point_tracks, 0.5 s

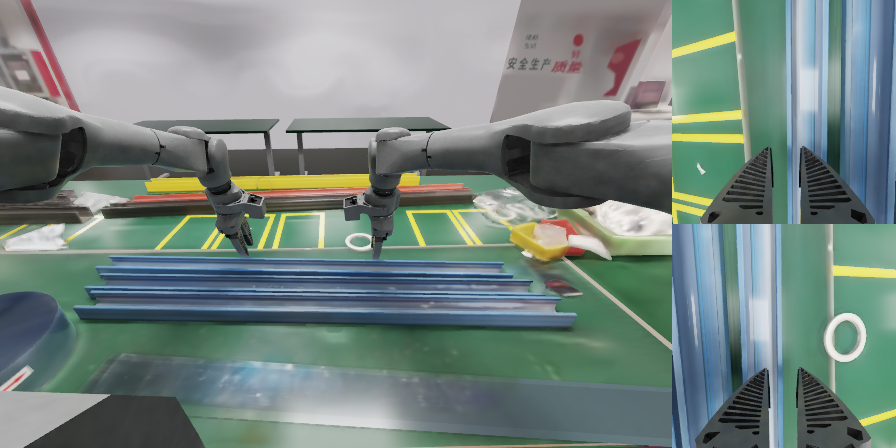R 119 81 829, 3 69 73, 3 -73 69, 37. L -276 74 844, 3 69 72, -4 73 -69, 37. Base. Camera 576, -1 -87 -50
0: (378.3, 223.3, 0.742)
1: (375.6, 257.9, 0.809)
2: (374.3, 243.1, 0.848)
10: (235.6, 221.0, 0.757)
11: (244.8, 255.2, 0.824)
12: (249.6, 240.9, 0.863)
base: (0.000, 0.000, 0.000)

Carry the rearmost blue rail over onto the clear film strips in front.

0: (377.6, 236.7, 0.777)
1: (374.6, 268.6, 0.845)
2: (373.7, 254.0, 0.884)
10: (239.0, 235.6, 0.793)
11: (247.3, 266.8, 0.862)
12: (251.7, 252.5, 0.900)
